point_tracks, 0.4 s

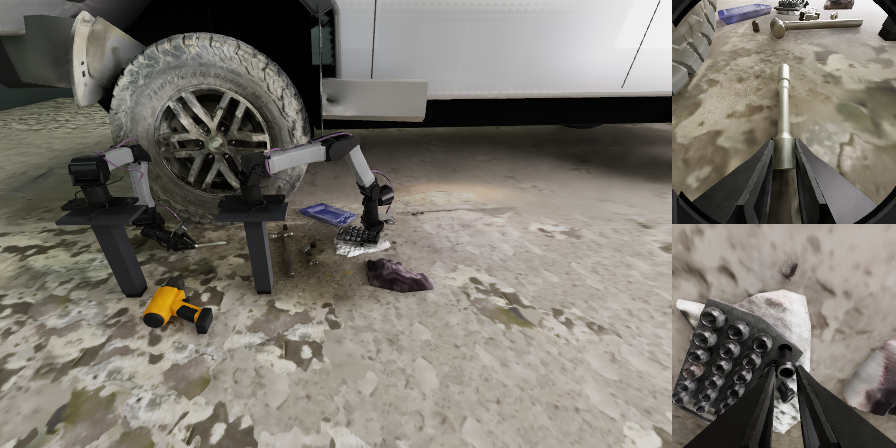R 162 53 1345, 14 81 57, 34 51 -79, 20. L -624 93 1351, 86 35 37, 16 51 -84, 22. Camera 789, 0 -86 -51
0: (371.4, 213.3, 1.276)
1: (371.4, 233.7, 1.361)
2: (375.5, 238.7, 1.329)
10: (163.6, 236.0, 1.306)
11: (191.8, 248.0, 1.334)
12: (194.0, 242.6, 1.369)

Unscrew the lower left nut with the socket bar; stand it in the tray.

0: (371.5, 213.8, 1.278)
1: (372.6, 235.4, 1.355)
2: (374.6, 237.9, 1.339)
10: (163.5, 236.6, 1.306)
11: (192.1, 247.8, 1.343)
12: (193.2, 245.2, 1.360)
